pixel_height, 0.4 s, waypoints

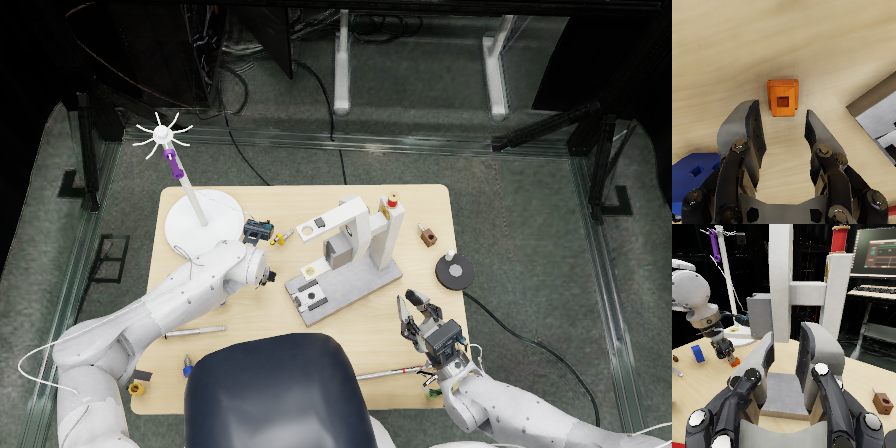R 160 995 334, -55 -28 78, 82 0 57, 19. L -162 1223 461, 6 97 25, 97 0 -23, 36. Camera 1255, 2 90 44, 100 -2 0

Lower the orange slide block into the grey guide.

R404296260500500500501 L261276024500500500499
